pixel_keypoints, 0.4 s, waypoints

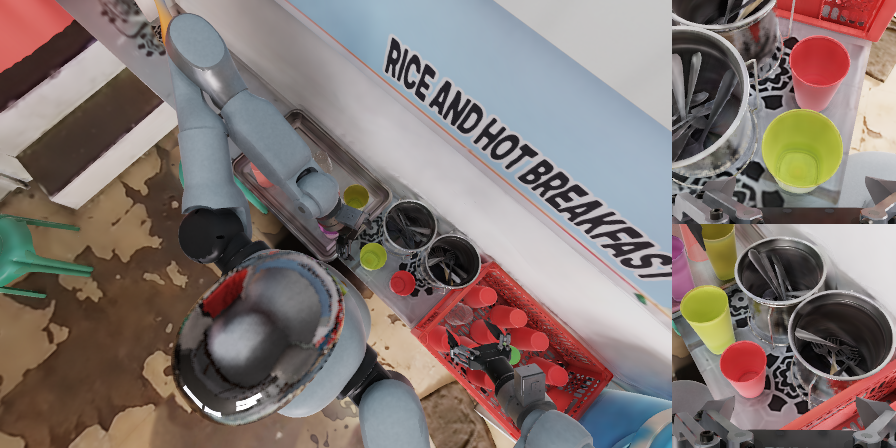R 305 239 804, -14 -38 91, 98 -21 7, 91. L 78 60 971, 42 42 80, -48 85 -20, 99. Camera 1142, -1 -22 -98

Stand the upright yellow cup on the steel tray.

R685796422631728446683732437 L513514502519567502538509503
